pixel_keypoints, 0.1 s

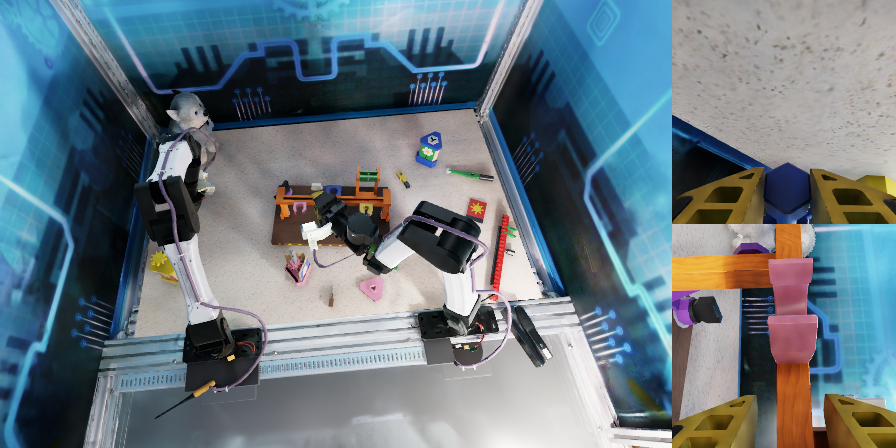R -53 -64 980, -66 -65 38, -2 -49 -87, 31. L -454 -32 1073, -36 69 62, 83 55 -13, 19. Camera 982, -2 -47 -89

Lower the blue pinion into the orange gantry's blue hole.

R510508500481473504480456496 L353436497351486499346480497
